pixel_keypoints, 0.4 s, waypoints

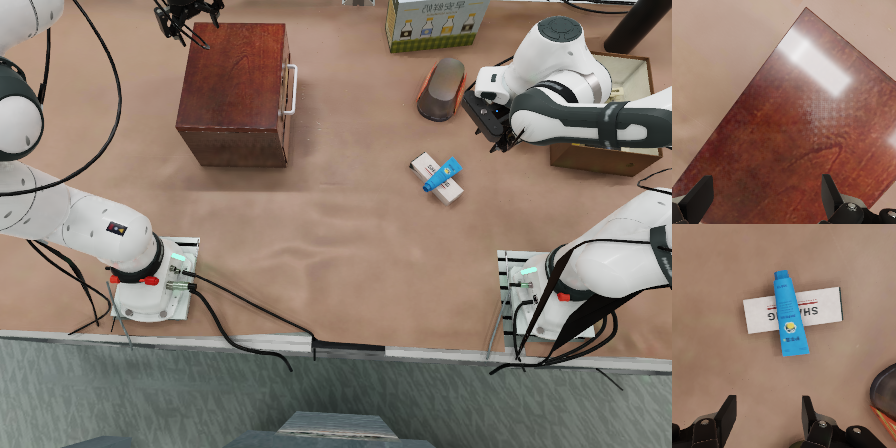R 378 -210 1006, -1 34 94, -49 -82 29, 58. L -324 -450 960, 0 34 94, 80 -57 20, 88. Camera 1080, 0 -34 -94

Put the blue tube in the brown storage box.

R630364544627420539606385539 L347154500386203501345237499
